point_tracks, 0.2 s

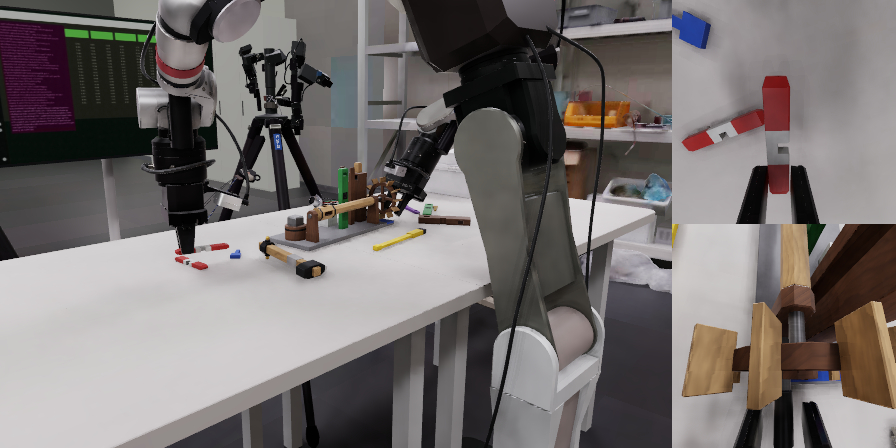R 143 -39 1356, -50 86 -8, -74 -38 56, 28. L -271 38 953, 0 97 25, 44 22 -87, 15. Camera 316, 0 -97 -24
0: (415.3, 168.4, 1.367)
1: (399.9, 212.0, 1.343)
2: (384.7, 205.1, 1.370)
10: (179.9, 178.9, 0.923)
11: (186.6, 247.9, 0.938)
12: (182.8, 242.8, 0.968)

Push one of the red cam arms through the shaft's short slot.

0: (415.3, 168.4, 1.366)
1: (399.5, 211.8, 1.343)
2: (385.1, 205.3, 1.369)
10: (180.2, 177.7, 0.924)
11: (186.1, 245.7, 0.944)
12: (183.7, 242.4, 0.964)
